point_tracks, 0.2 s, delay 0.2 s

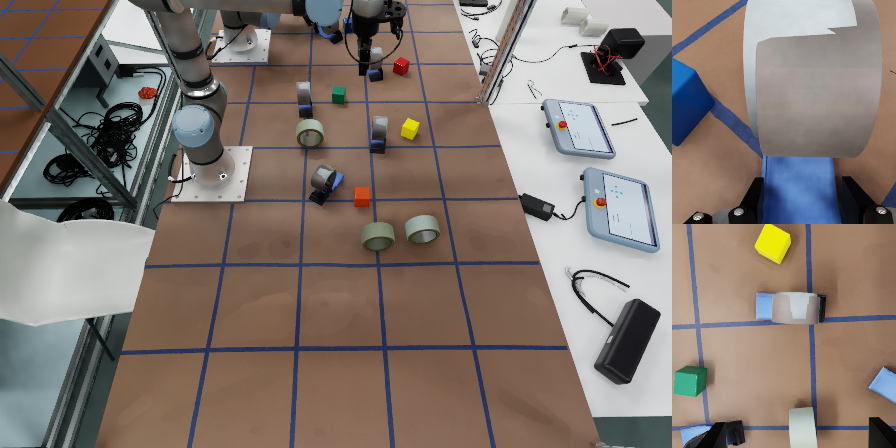R 77 -473 1040, -1 42 91, -2 91 -42, 88. L -66 -927 1667, 39 78 49, -74 59 -33, 54. Camera 989, -1 -50 -86
0: (365.5, 27.1, 0.931)
1: (361.8, 52.0, 1.063)
2: (362.3, 78.1, 1.017)
10: (311.5, 1.9, 1.608)
11: (316.4, 32.5, 1.655)
12: (328.1, 26.3, 1.679)

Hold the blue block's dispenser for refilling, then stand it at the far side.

10: (310.9, -4.7, 1.583)
11: (319.1, 24.8, 1.637)
12: (324.5, 21.9, 1.648)
